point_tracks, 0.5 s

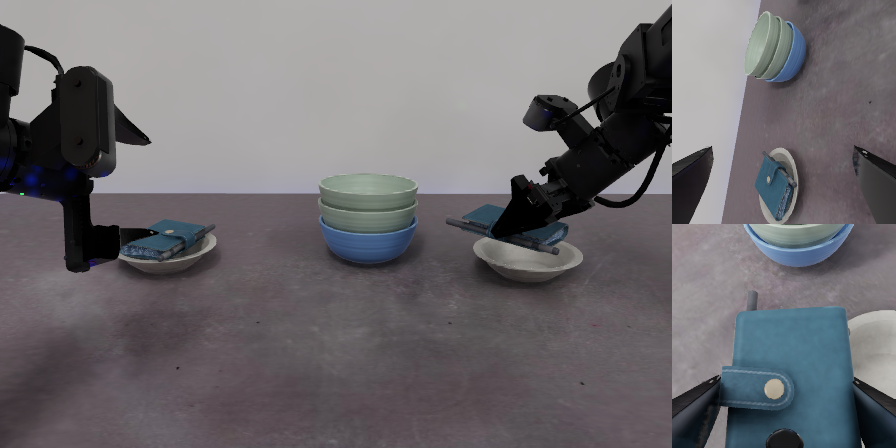R 209 2 818, -59 57 57, 61 -15 78, 78. L -182 -35 658, 53 13 84, 13 97 -23, 87. Camera 353, 0 -95 -32
0: (598.8, 161.7, 0.749)
1: (497.5, 232.5, 0.780)
2: (532.3, 219.8, 0.856)
10: (25.5, 160.2, 0.557)
11: (144.8, 242.2, 0.645)
12: (137.4, 132.7, 0.670)

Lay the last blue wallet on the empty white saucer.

0: (598.2, 162.6, 0.786)
1: (503.3, 222.3, 0.845)
2: (547.4, 216.0, 0.897)
10: (-17.4, 128.9, 0.558)
11: (94.7, 228.0, 0.645)
12: (83.6, 125.7, 0.683)
